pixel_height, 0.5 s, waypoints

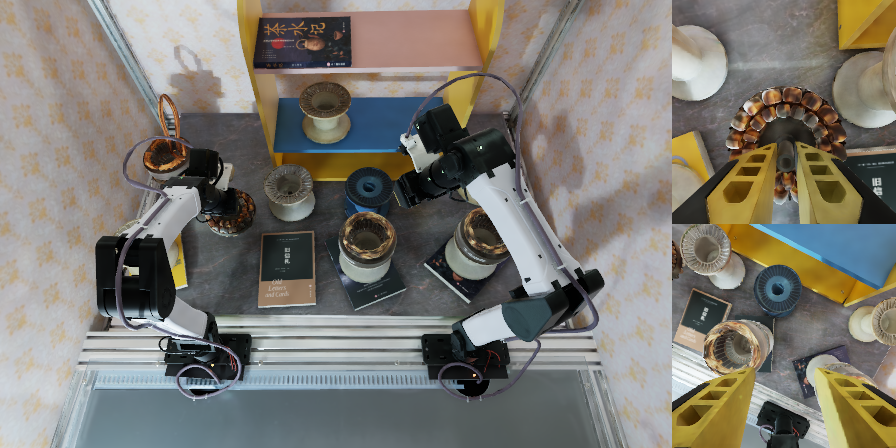R 163 667 448, -16 92 35, 90 0 43, 56. L -299 850 530, 2 91 42, 100 -1 -4, 15. Camera 949, -1 87 48, 100 1 0

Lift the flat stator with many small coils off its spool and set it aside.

R418191282500500500501 L229214063494499500485
